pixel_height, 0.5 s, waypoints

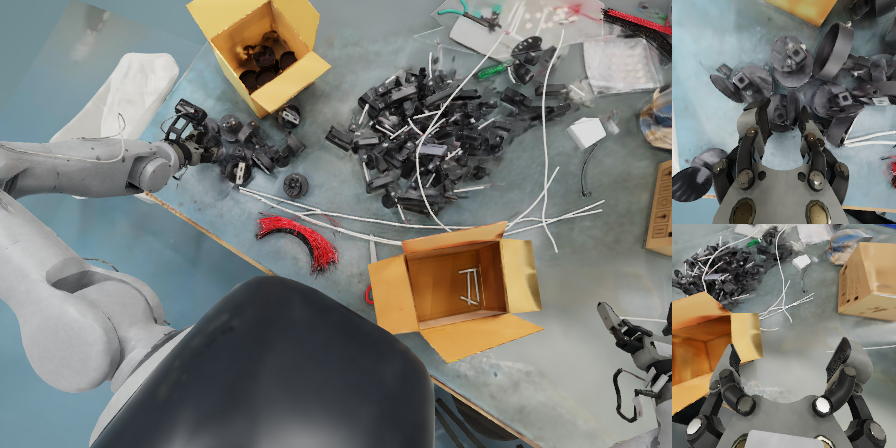R 529 688 -17, 14 59 80, 99 -2 -16, 121. L -337 962 401, 30 79 54, 88 -1 -48, 36. Camera 1017, 0 98 19, 100 0 0

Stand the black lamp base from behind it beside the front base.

L210145056501500501464
